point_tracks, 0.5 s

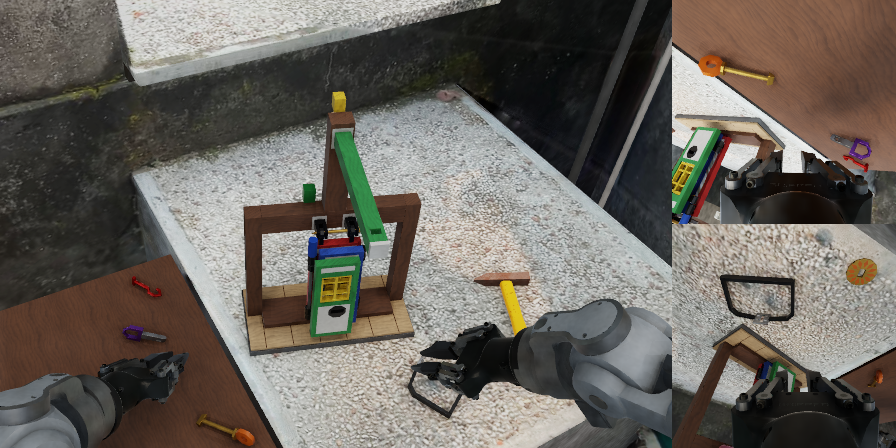R 111 175 912, -56 17 81, -54 67 -51, 21. L -212 177 948, 28 -12 95, -96 -1 29, 22. Camera 869, 7 -72 -69
0: (492.2, 360.1, 0.815)
1: (430.3, 349.1, 0.922)
2: (414.9, 374.0, 0.901)
10: (125.3, 388.6, 0.834)
11: (162.5, 356.6, 0.954)
12: (190.5, 358.6, 0.942)

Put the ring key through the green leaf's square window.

0: (433.1, 381.9, 0.815)
1: (373.4, 371.7, 0.918)
2: (357.4, 397.5, 0.895)
10: (155.6, 380.9, 0.837)
11: (156.2, 353.3, 0.954)
12: (187.7, 352.5, 0.957)
